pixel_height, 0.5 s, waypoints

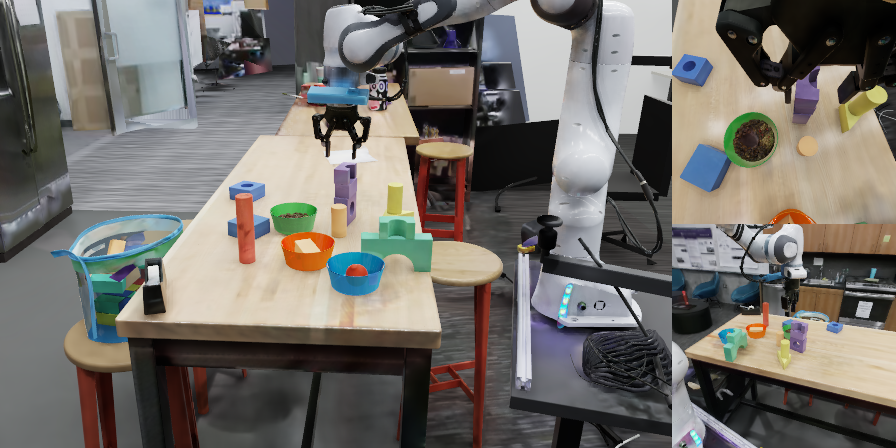R 13 377 1434, -1 100 1, 97 1 -22, 62. Camera 569, 0 36 93, 100 0 0

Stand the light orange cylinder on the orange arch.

R339196105500472498499
